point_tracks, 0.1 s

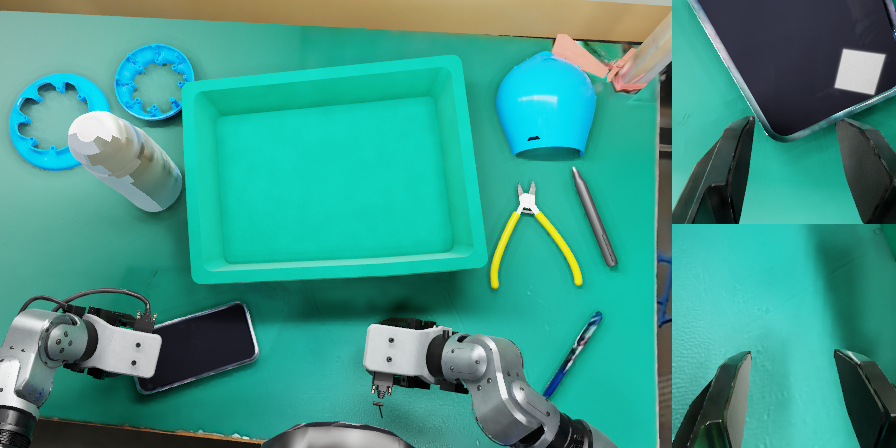R 51 155 805, -63 6 78, 15 -97 20, 45. L -267 159 842, 25 24 94, -21 96 -19, 45. Camera 865, -4 -20 -98
0: (451.0, 358.1, 0.712)
1: (373.3, 374.9, 0.799)
2: (380.6, 322.5, 0.812)
10: (71.6, 339.8, 0.730)
11: (123.5, 371.7, 0.836)
12: (136.9, 321.5, 0.848)

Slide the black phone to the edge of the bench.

0: (451.0, 358.1, 0.713)
1: (373.3, 375.0, 0.799)
2: (380.5, 322.7, 0.812)
10: (83.3, 343.0, 0.732)
11: (139.9, 374.7, 0.836)
12: (151.8, 324.4, 0.848)
